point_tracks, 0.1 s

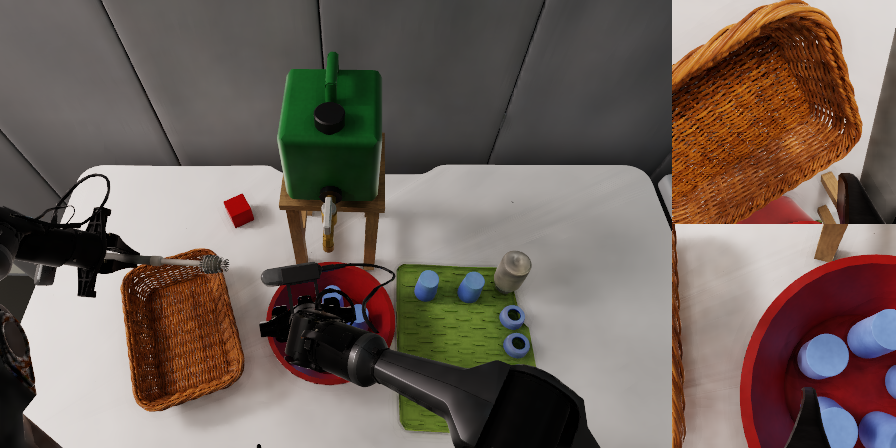R -49 149 804, -9 3 100, 98 -16 9, 54. L -358 61 840, 44 23 87, 7 -97 22, 15. Camera 896, -2 -54 -84
0: (309.2, 326.4, 0.685)
1: (284.7, 317.3, 0.801)
2: (328.6, 309.6, 0.808)
10: (65.8, 245.9, 0.735)
11: (131.3, 249.4, 0.843)
12: (128.0, 269.1, 0.836)

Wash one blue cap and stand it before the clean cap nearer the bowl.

0: (307.2, 323.2, 0.698)
1: (284.7, 318.2, 0.815)
2: (328.6, 311.2, 0.820)
10: (65.8, 245.9, 0.735)
11: (130.6, 253.5, 0.842)
12: (128.7, 264.9, 0.837)
